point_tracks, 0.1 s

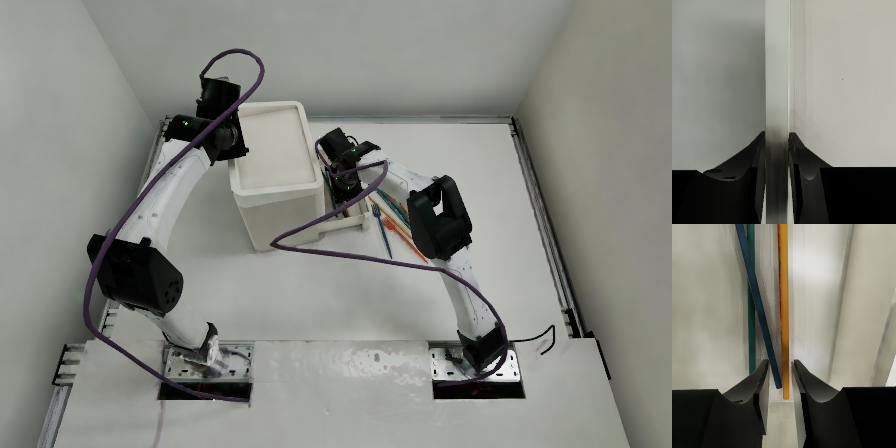R 21 -65 1089, -12 16 98, 96 -22 15, 16. L -240 -170 890, -18 -25 95, 97 -21 13, 15. Camera 950, 0 -50 -87
0: (350.3, 190.0, 0.971)
1: (337.5, 201.9, 1.086)
2: (349.9, 199.2, 1.092)
10: (225.7, 153.5, 0.776)
11: (238.1, 148.0, 0.892)
12: (222.5, 150.9, 0.888)

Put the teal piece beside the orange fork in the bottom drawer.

0: (350.6, 189.0, 0.969)
1: (338.0, 200.5, 1.084)
2: (350.6, 197.9, 1.089)
10: (226.4, 153.6, 0.781)
11: (235.5, 150.0, 0.897)
12: (226.7, 151.6, 0.895)
